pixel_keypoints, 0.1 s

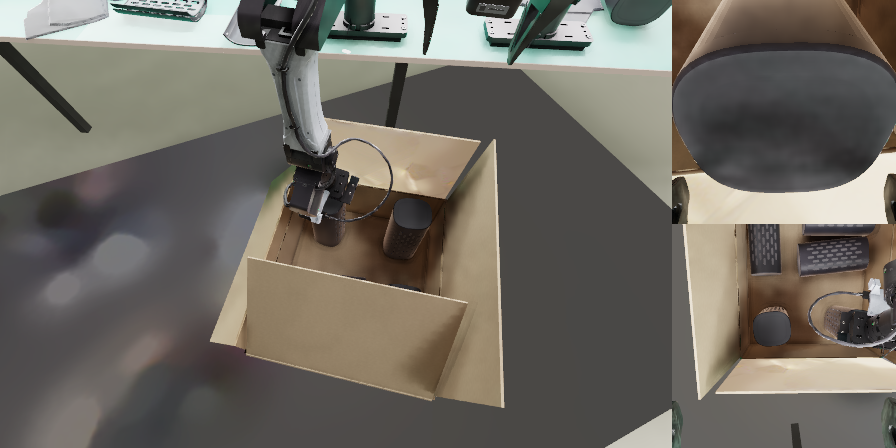R 160 -211 357, -4 67 74, -98 -18 11, 98. L -16 -90 767, 13 15 98, -93 -32 17, 98. Camera 378, -1 -47 -88

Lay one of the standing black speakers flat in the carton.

L482429496470443496513463495
